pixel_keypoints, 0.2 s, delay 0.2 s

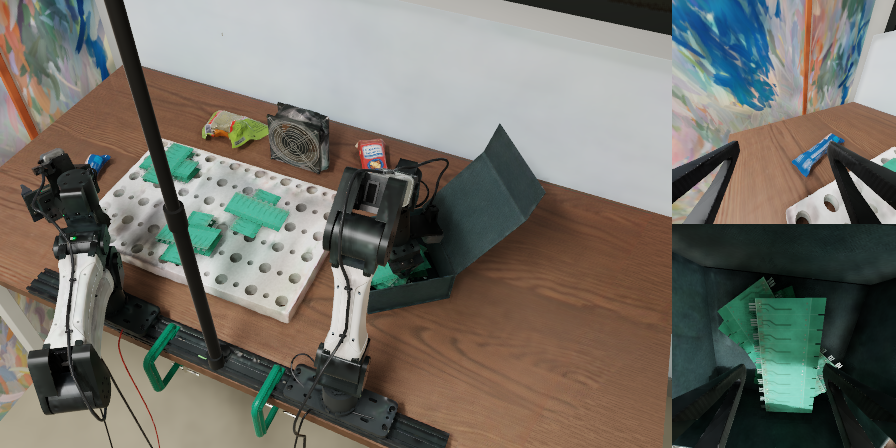R 128 73 1268, 10 58 81, 35 74 -57, 80. L -580 -90 1204, -71 -48 51, 70 -48 52, 91. Camera 1050, 1 -67 -75

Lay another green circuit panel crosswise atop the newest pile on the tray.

R559507506550532503568582504 L243475500241415501187453499
